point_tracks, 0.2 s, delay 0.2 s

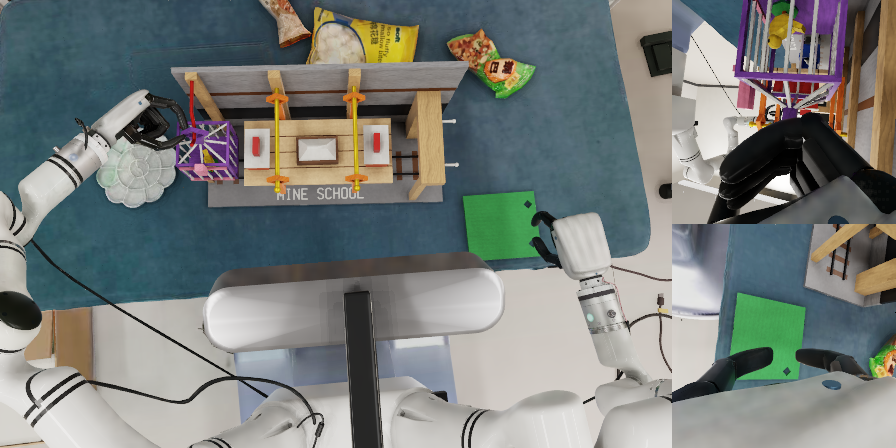R 367 14 987, -42 -17 89, -18 -95 -26, 20, tips 2 101 116, -13 121 146, -18 70 92, -34 75 80, -51 77 69. L -257 -154 917, 91 25 33, 17 -95 25, 7, tips -3 101 110, 16 112 143, 20 69 88, 37 74 78, 53 78 69. Camera 1127, 0 -15 -99
0: (589.8, 245.1, 0.880)
1: (535.8, 242.1, 0.992)
2: (534.1, 221.5, 0.982)
3: (0.002, 0.101, 0.116)
4: (-0.013, 0.121, 0.146)
5: (-0.018, 0.070, 0.092)
6: (-0.034, 0.075, 0.080)
7: (-0.051, 0.077, 0.069)
10: (112.5, 111.8, 0.878)
11: (187.8, 126.8, 0.921)
12: (184.0, 141.2, 0.914)
13: (-0.003, 0.101, 0.110)
14: (0.016, 0.112, 0.143)
15: (0.020, 0.069, 0.088)
16: (0.037, 0.074, 0.078)
17: (0.053, 0.078, 0.069)

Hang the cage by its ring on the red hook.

0: (589.8, 245.2, 0.880)
1: (535.9, 243.6, 0.993)
2: (534.0, 220.2, 0.981)
3: (0.002, 0.102, 0.115)
10: (114.3, 113.6, 0.884)
11: (188.5, 130.3, 0.926)
12: (185.7, 140.9, 0.921)
14: (0.016, 0.112, 0.142)
